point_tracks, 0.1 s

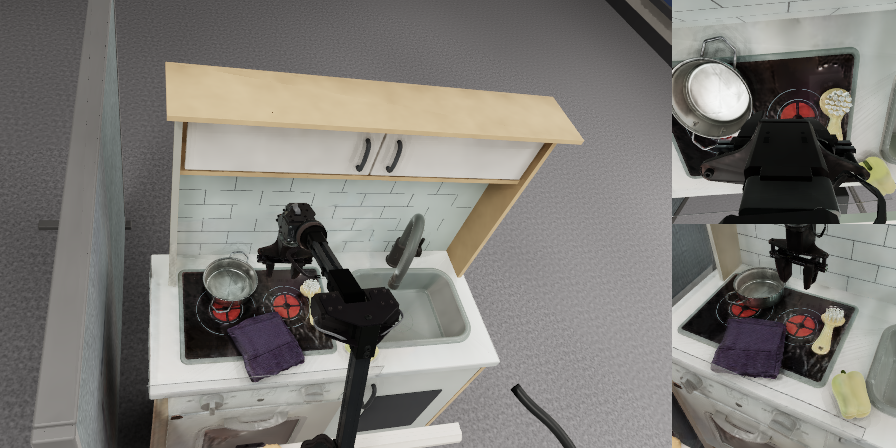R -99 84 1001, -23 64 73, 96 5 26, 40. Camera 887, 25 -64 -73
0: (293.1, 228.6, 0.913)
1: (265.2, 269.8, 0.993)
2: (297.6, 270.7, 1.009)

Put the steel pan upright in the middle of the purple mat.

0: (283.8, 227.9, 0.913)
1: (256.0, 268.5, 0.993)
2: (288.3, 270.3, 1.008)
